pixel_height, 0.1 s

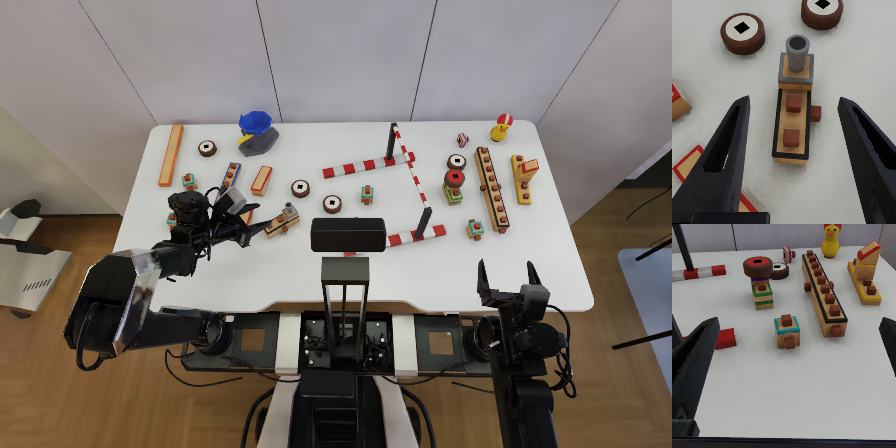R 343 726 283, 5 1 100, 100 4 -5, 96. L -195 752 430, 67 46 58, 63 5 -77, 53. Camera 859, -2 88 47, 100 2 0

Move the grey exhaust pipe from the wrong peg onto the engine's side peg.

L273216066491510501501
